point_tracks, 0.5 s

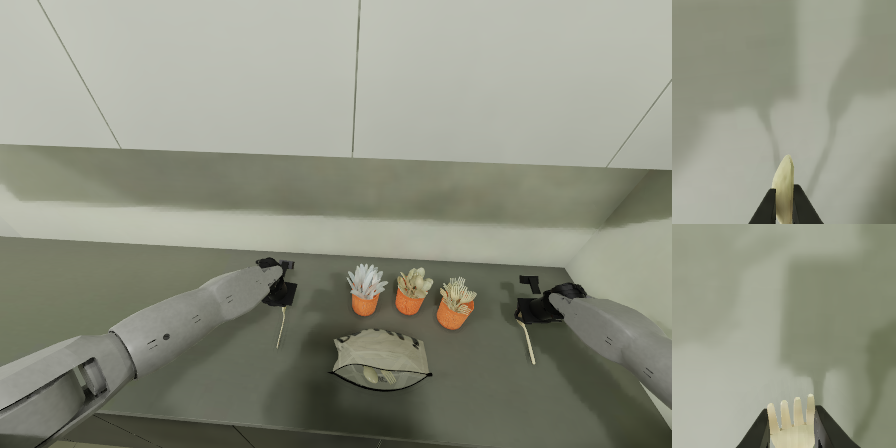R 582 288 862, 0 48 88, 100 1 -1, 22. L -165 247 869, 5 57 82, 98 12 -15, 8. Base. Camera 864, 0 -74 -67
0: (546.8, 307.6, 0.757)
1: (514.5, 315.4, 0.863)
2: (527.8, 315.6, 0.862)
10: (275.0, 287.4, 0.771)
11: (288.1, 302.7, 0.867)
12: (279.7, 301.2, 0.871)
base: (0.000, 0.000, 0.000)

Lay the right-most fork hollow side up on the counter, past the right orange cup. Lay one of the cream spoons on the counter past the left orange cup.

0: (533.9, 311.4, 0.806)
1: (505.3, 318.3, 0.911)
2: (516.5, 318.6, 0.911)
10: (274.7, 286.9, 0.833)
11: (291.6, 301.0, 0.925)
12: (285.3, 300.6, 0.931)
